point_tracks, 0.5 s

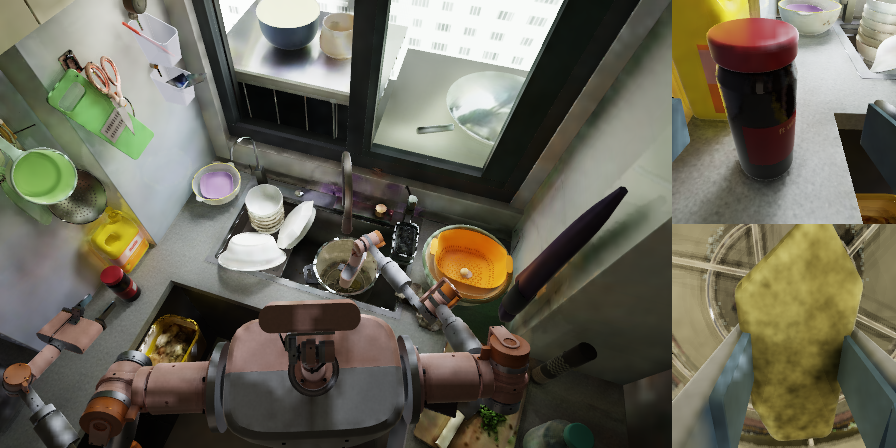R 54 231 1592, -9 52 85, 50 -71 49, 34. L -741 247 1223, 26 -58 77, 96 24 -14, 78. Camera 1507, 2 -56 -83
0: (352.9, 268.0, 1.490)
1: (346.1, 285.8, 1.579)
2: (352.5, 275.4, 1.605)
10: (69.9, 333.1, 1.131)
11: (113.6, 306.8, 1.216)
12: (86.3, 298.4, 1.230)

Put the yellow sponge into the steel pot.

0: (352.4, 271.1, 1.509)
1: (346.4, 287.5, 1.600)
2: (351.5, 279.2, 1.621)
